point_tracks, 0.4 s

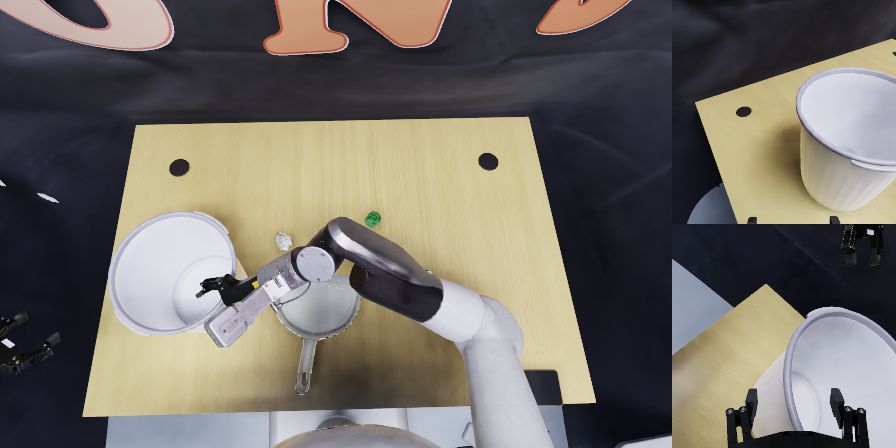R -213 153 687, -78 43 45, -54 -83 -14, 69. L -529 187 674, 40 -47 79, 88 45 -17, 69. Camera 982, 0 -35 -94
0: (263.4, 285.5, 0.633)
1: (231.1, 329.2, 0.693)
2: (202.1, 289.1, 0.681)
10: (-45.7, 385.5, 0.580)
11: (54.0, 343.3, 0.666)
12: (16.2, 318.1, 0.682)

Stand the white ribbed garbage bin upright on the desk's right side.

0: (255.2, 288.9, 0.630)
1: (227.6, 331.4, 0.697)
2: (196.4, 293.3, 0.683)
